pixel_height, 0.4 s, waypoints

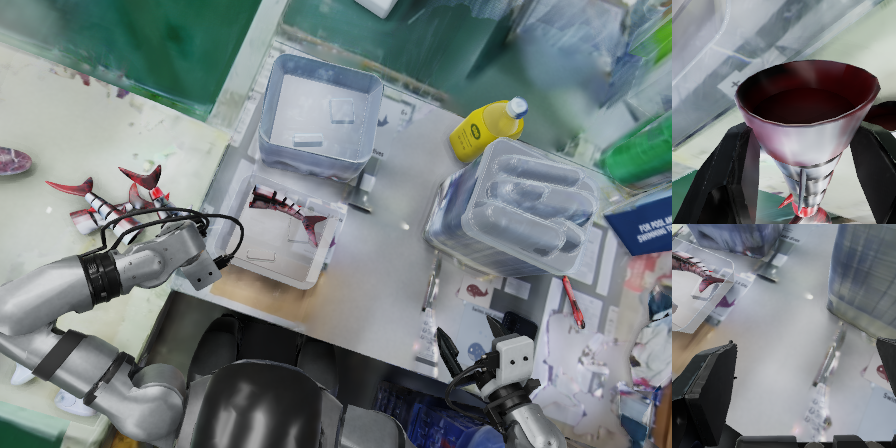R 308 631 -36, -20 59 78, 98 5 21, 80. L -146 779 126, -17 95 26, -85 -1 -52, 48. Camera 843, 16 97 18, 99 -16 0

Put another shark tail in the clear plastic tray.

R466328212 L199227083520548517457
